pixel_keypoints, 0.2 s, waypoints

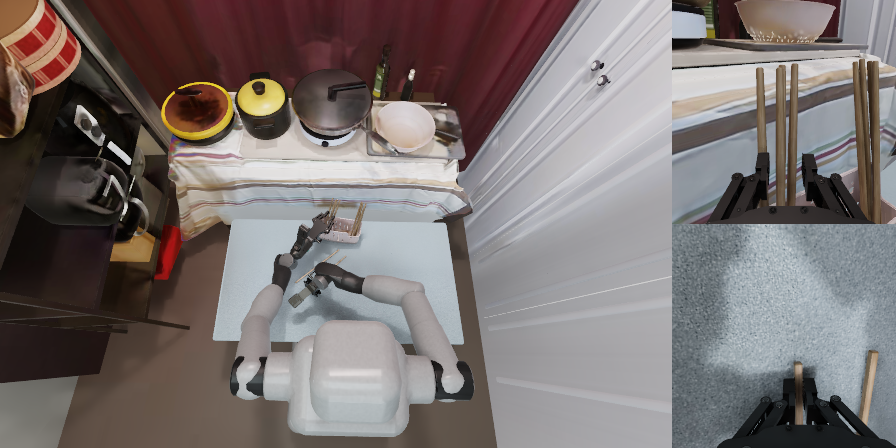R -120 292 1368, -32 36 87, -66 -75 7, 7. L -26 -36 1309, 65 -74 17, 76 60 -25, 26. Camera 1390, 2 -38 -92

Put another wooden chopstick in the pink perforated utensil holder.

R480590501474600502472596501 L475519499499493498489481500
